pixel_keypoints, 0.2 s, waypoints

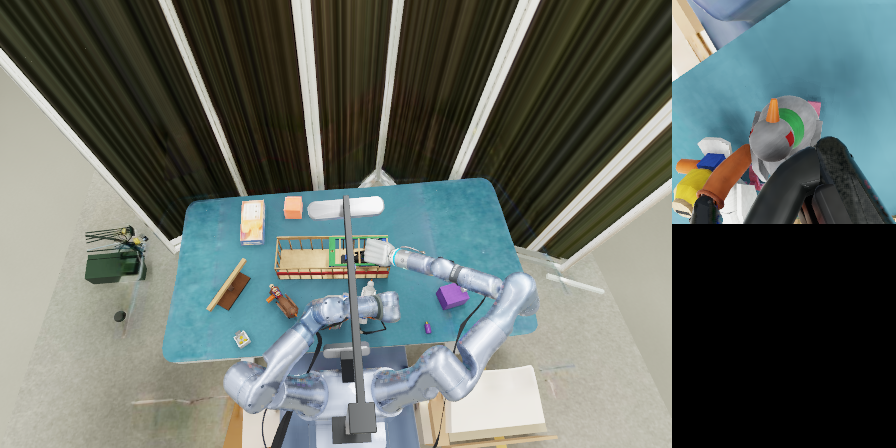R 155 120 1281, 12 54 83, -95 -16 25, 65, tips -43 82 127, -59 137 143, -43 77 79, -57 76 66, -73 78 57. L 4 334 1298, 32 44 84, -87 -21 44, 52, tips 16 88 127, 34 137 143, 30 84 80, 44 81 69, 59 84 56. Camera 1354, -2 -51 -86

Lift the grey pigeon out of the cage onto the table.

R542525500557553499531547501t500500500i500499500l500500500 L489620476498631471504634486t500500500i500500500
